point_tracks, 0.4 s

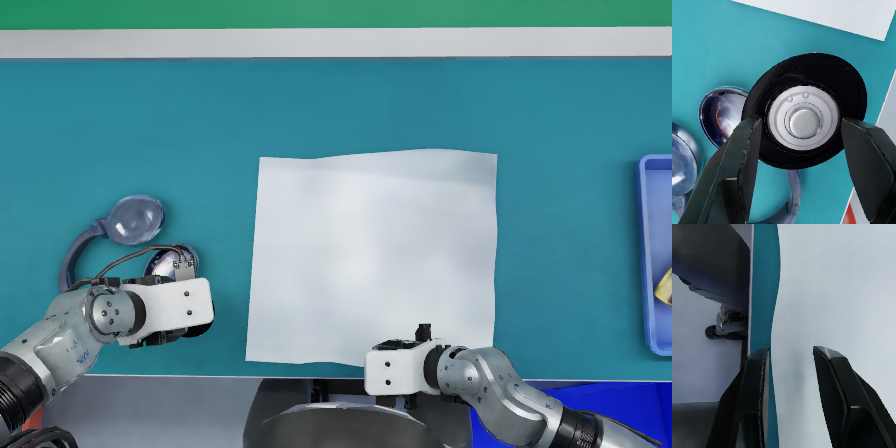R 59 180 774, -58 10 81, 0 -99 13, 24. L -196 105 729, 28 9 96, 16 98 -14, 44. Camera 829, -2 -12 -99
0: (447.4, 369.3, 0.677)
1: (380.6, 377.0, 0.771)
2: (380.4, 343.4, 0.776)
10: (117.6, 314.0, 0.614)
11: (181.7, 334.6, 0.725)
12: (175.5, 282.9, 0.733)

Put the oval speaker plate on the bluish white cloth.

0: (538.2, 371.1, 0.620)
1: (447.8, 363.9, 0.714)
2: (457.5, 324.2, 0.719)
10: (220.6, 286.9, 0.618)
11: (263.2, 297.3, 0.732)
12: (263.9, 281.3, 0.734)
